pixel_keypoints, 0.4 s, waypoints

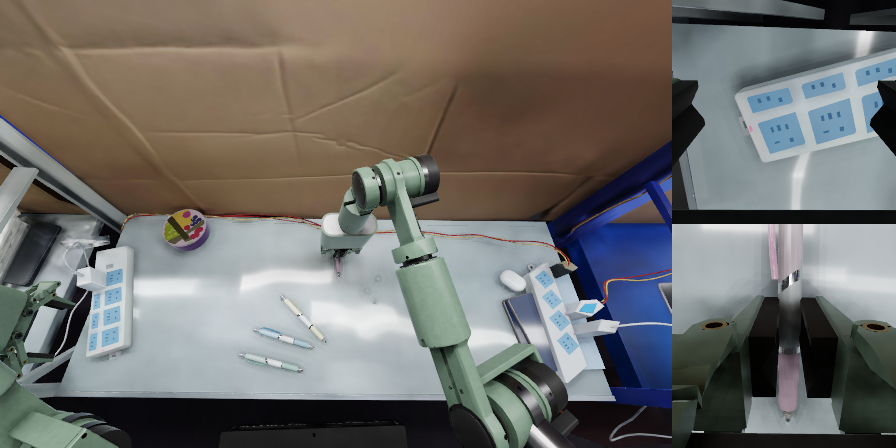R 5 66 684, -10 34 94, 99 -1 11, 10. L -508 197 523, -3 46 89, -3 -89 46, 75. Camera 654, 2 -47 -88

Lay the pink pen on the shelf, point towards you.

R508519501493541500511541502
